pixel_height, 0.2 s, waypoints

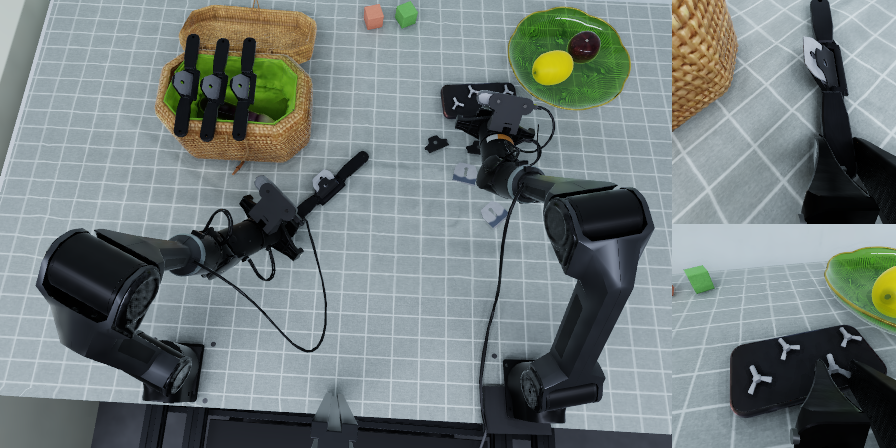R 312 840 504, 18 46 87, 98 1 -20, 22. L -76 864 286, 50 71 49, 69 1 -72, 24. Camera 878, 0 95 30, 100 0 0

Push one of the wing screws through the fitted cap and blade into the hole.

R483110058493489506494 L294217013500500500476
